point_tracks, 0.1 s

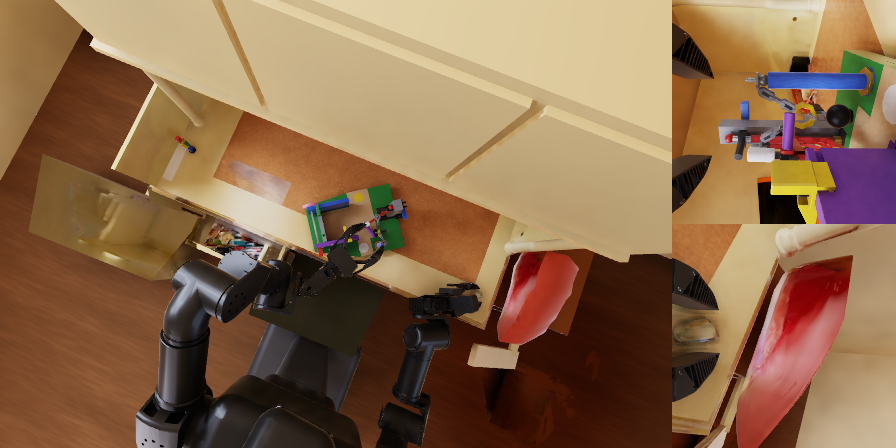R 460 236 1090, 86 -2 52, 10 99 -12, 40. L 107 32 930, 77 -59 25, -63 -78 7, 70. Camera 1126, 0 -12 -99
0: (451.0, 300.7, 1.028)
1: (474.3, 286.2, 1.094)
2: (477.0, 304.8, 1.087)
10: (341.6, 262.0, 0.900)
11: (364.1, 223.1, 0.933)
12: (384.3, 248.0, 0.926)

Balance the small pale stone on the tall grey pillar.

0: (452.2, 300.5, 1.029)
1: (475.5, 285.9, 1.094)
2: (478.3, 304.7, 1.087)
10: (341.6, 262.0, 0.900)
11: (364.0, 223.0, 0.933)
12: (384.4, 248.1, 0.926)
